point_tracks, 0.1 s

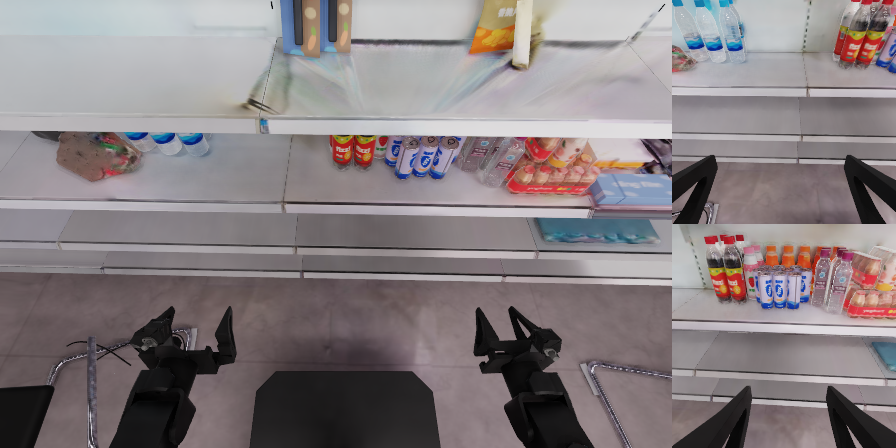R 291 164 542, -3 -71 70, 100 -3 1, 58. L -239 158 524, -1 -63 78, 100 0 1, 99. Base. Camera 717, 0 -51 -86
0: (528.2, 386.5, 0.457)
1: (475.2, 314.9, 0.541)
2: (517.7, 313.5, 0.542)
10: (170.8, 385.8, 0.431)
11: (233.8, 313.8, 0.525)
12: (165.7, 314.1, 0.524)
base: (0.000, 0.000, 0.000)

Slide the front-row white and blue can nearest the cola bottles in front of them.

0: (528.1, 386.5, 0.457)
1: (474.8, 314.9, 0.541)
2: (518.0, 313.5, 0.542)
10: (170.8, 385.6, 0.431)
11: (233.8, 313.8, 0.525)
12: (165.7, 313.9, 0.524)
base: (0.010, 0.004, -0.001)
